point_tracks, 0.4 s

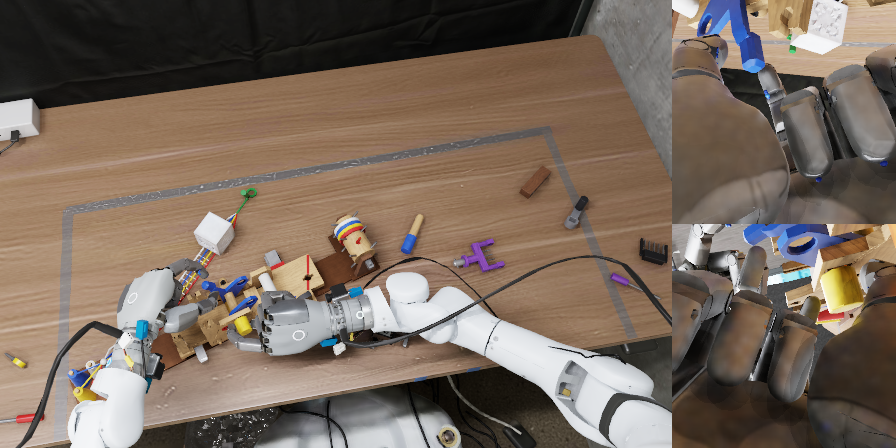R -158 173 1095, -75 -21 63, 64 -1 77, 37, tips -65 -139 233, -61 -186 234, -30 -145 134, -9 -147 131, 10 -153 122. L -217 105 1076, 53 2 85, -50 -80 33, 29, tips -61 149 224, -60 187 225, -30 153 127, -9 155 123, 10 161 115. Camera 1131, 0 -47 -88
0: (293.8, 346.6, 1.020)
1: (231.9, 326.1, 1.073)
2: (256.8, 321.7, 1.117)
3: (-0.065, -0.139, 0.233)
4: (-0.061, -0.186, 0.234)
5: (-0.030, -0.145, 0.134)
6: (-0.009, -0.147, 0.131)
7: (0.010, -0.153, 0.122)
10: (154.1, 290.5, 0.974)
11: (202.3, 273.8, 1.084)
12: (214.8, 297.5, 1.068)
13: (-0.061, 0.149, 0.224)
14: (-0.060, 0.187, 0.225)
15: (-0.030, 0.153, 0.127)
16: (-0.009, 0.155, 0.123)
17: (0.010, 0.161, 0.115)

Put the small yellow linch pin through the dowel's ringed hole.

0: (299.7, 349.2, 1.012)
1: (236.6, 328.4, 1.064)
2: (263.1, 324.1, 1.111)
6: (-0.009, -0.147, 0.130)
10: (152.0, 287.5, 0.964)
11: (200.6, 270.8, 1.074)
12: (213.7, 296.3, 1.057)
13: (-0.061, 0.149, 0.223)
14: (-0.060, 0.186, 0.225)
